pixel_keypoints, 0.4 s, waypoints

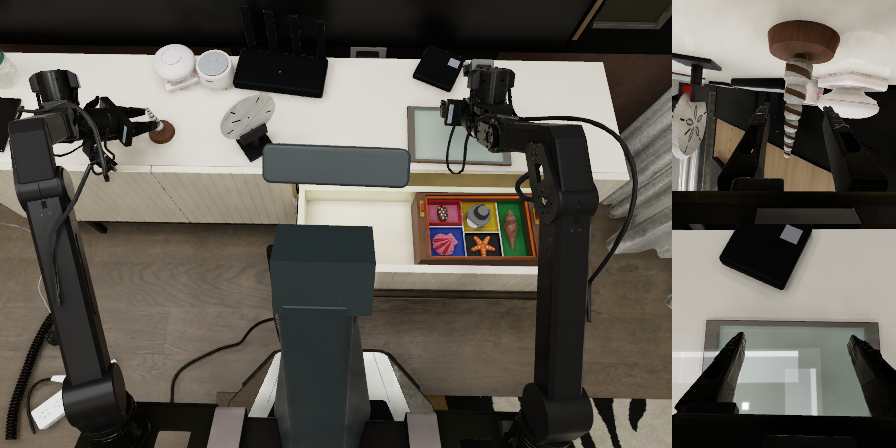R 273 -251 1004, 3 -46 89, 100 4 -1, 90. L -391 -223 994, 62 -26 74, -69 -63 36, 45. Camera 1069, 1 -36 -93

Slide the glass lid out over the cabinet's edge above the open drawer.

R640344509600321508654324508 L254352493303329495321356493
